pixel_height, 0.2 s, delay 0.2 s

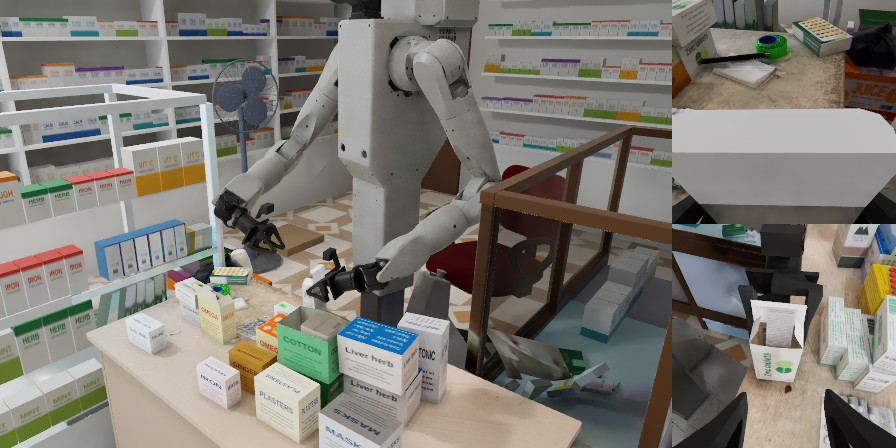R -177 606 1446, 79 49 -38, -42 -4 -91, 48. L -60 711 1398, -81 38 44, 48 1 88, 69. Base. Head 0 66. Camera 813, 0 34 94, 100 0 0

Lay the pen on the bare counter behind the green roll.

R267247208506497518501 L315290092500500498497 B500500500 E500500
